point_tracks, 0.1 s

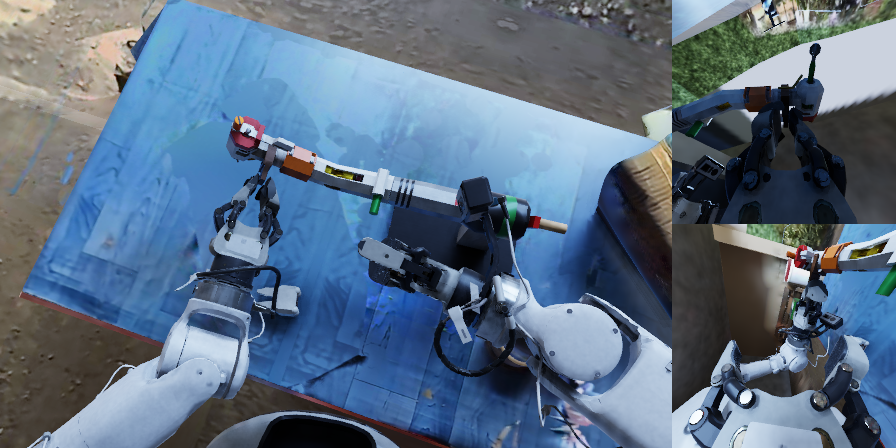R 33 28 627, -89 -41 20, 16 13 98, 119. L -103 -56 733, 25 -93 27, -92 -32 -23, 6. Camera 857, 0 -31 -95
0: (459.9, 292.6, 0.602)
1: (356.6, 242.4, 0.559)
2: (369.8, 252.8, 0.695)
10: (233.8, 266.6, 0.701)
11: (251.2, 180.1, 0.730)
12: (269.6, 186.5, 0.736)

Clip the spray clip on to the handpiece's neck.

0: (459.9, 292.6, 0.603)
1: (356.5, 242.4, 0.558)
2: (370.0, 252.7, 0.695)
10: (234.9, 261.2, 0.702)
11: (254.4, 175.7, 0.732)
12: (268.3, 180.6, 0.736)
